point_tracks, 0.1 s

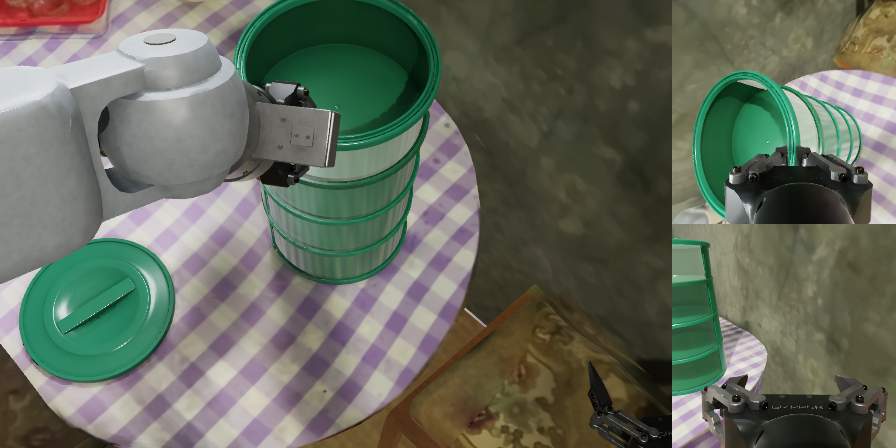R 336 151 779, -9 -70 71, 100 -6 7, 102. L -17 -88 713, 30 -7 95, -12 99 12, 12. Camera 963, 0 -47 -88
0: (681.4, 457.7, 0.694)
1: (581.5, 361.8, 0.775)
2: (686.1, 353.6, 0.783)
10: (273.9, 133.1, 0.599)
11: (317.4, 154.2, 0.715)
12: (321.1, 123.6, 0.711)

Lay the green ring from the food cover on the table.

10: (273.5, 130.7, 0.597)
11: (318.2, 148.1, 0.712)
12: (320.5, 128.7, 0.710)
